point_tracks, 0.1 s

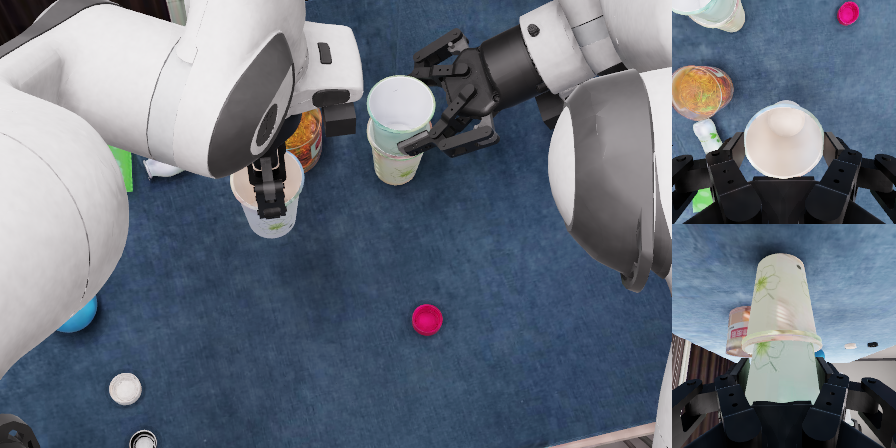R 75 -115 1084, -85 37 37, 20 88 -42, 58. L -67 -49 966, 0 44 90, 14 89 -43, 68. Camera 1038, 0 -43 -90
0: (505.5, 70.9, 1.039)
1: (396.6, 88.5, 1.101)
2: (413.2, 149.0, 1.067)
10: (258.5, 106.7, 0.858)
11: (272.4, 213.9, 0.947)
12: (262.1, 135.5, 0.985)

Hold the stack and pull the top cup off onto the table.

0: (505.4, 71.0, 1.039)
1: (396.5, 88.4, 1.101)
2: (413.1, 149.1, 1.068)
10: (233.1, 148.1, 0.881)
11: (249.1, 248.3, 0.971)
12: (240.0, 170.0, 1.008)
